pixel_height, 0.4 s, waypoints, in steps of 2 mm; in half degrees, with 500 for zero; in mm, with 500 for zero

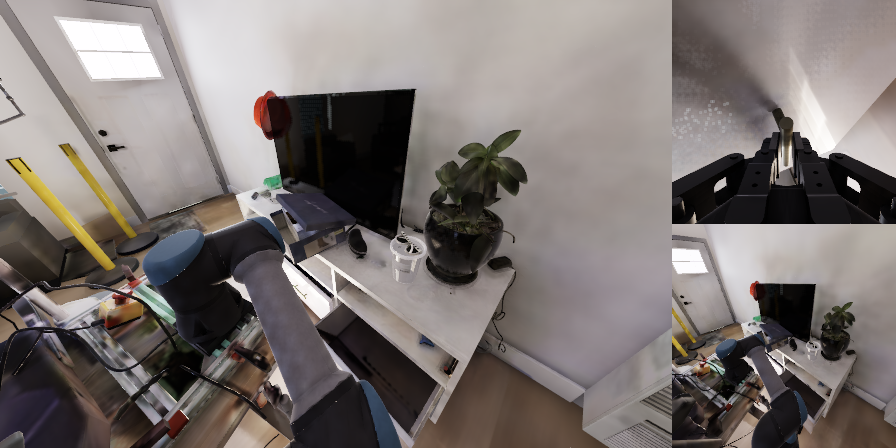R -26 988 297, -7 24 97, -28 93 -25, 10. Camera 1128, -4 54 84, 100 7 0

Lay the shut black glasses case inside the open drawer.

R348407073497498506518
